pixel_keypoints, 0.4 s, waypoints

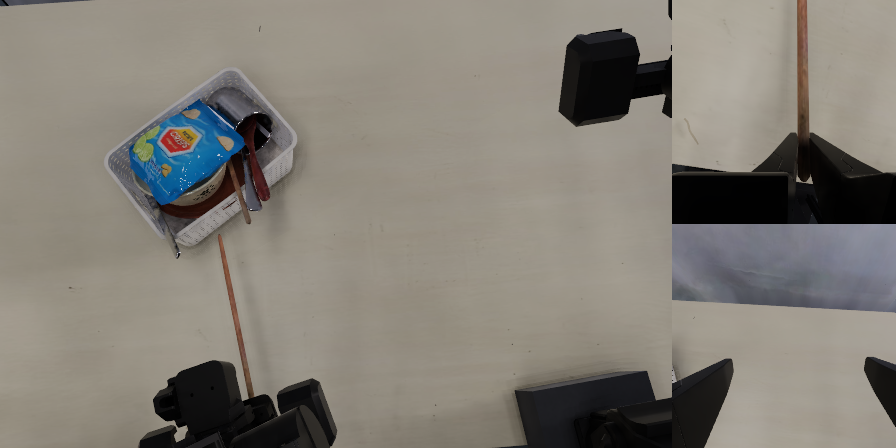R 250 -155 474, -14 -56 82, 98 -17 5, 86. L -89 205 620, 9 -5 99, 94 -34 -10, 5. Camera 769, 0 -26 -96

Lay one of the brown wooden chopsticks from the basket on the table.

L370862620399785600383787596
